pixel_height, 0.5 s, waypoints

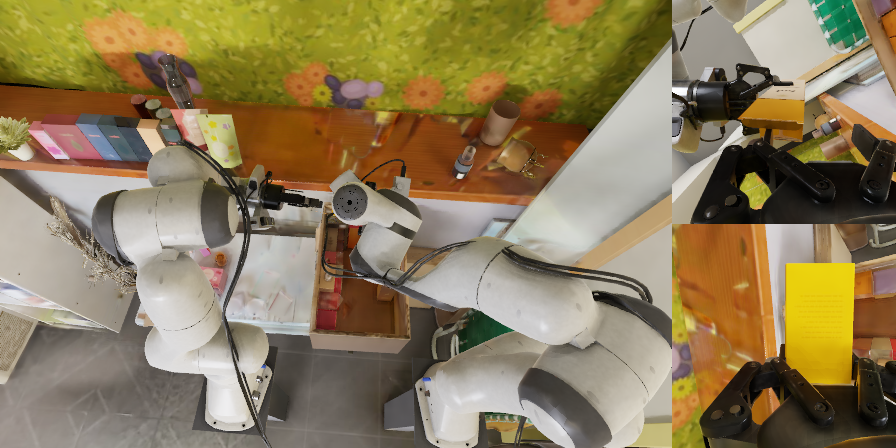R 116 845 545, 23 84 49, -14 53 -84, 61. L -25 866 579, 99 0 -17, 9 86 51, 88. Camera 1288, 2 86 51, 100 -2 0

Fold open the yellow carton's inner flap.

R370208448502501502459 L324208447505493515499
